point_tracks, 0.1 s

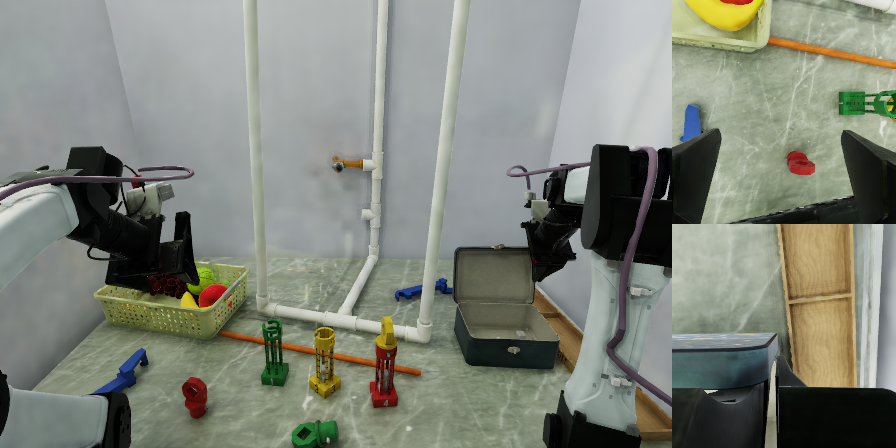R 440 110 806, 7 57 82, 99 1 -10, 2. L -285 94 627, 24 38 90, 97 -15 -20, 89. Camera 520, 0 -94 -35
0: (560.0, 245.9, 0.707)
1: (531.5, 274.1, 0.807)
2: (541.9, 274.4, 0.805)
10: (114.2, 258.8, 0.520)
11: (197.6, 275.4, 0.616)
12: (141.5, 283.0, 0.638)

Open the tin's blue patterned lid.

0: (556.6, 247.8, 0.706)
1: (529.5, 279.8, 0.800)
2: (539.2, 280.3, 0.797)
10: (114.2, 258.7, 0.520)
11: (197.6, 275.2, 0.616)
12: (141.6, 282.9, 0.638)
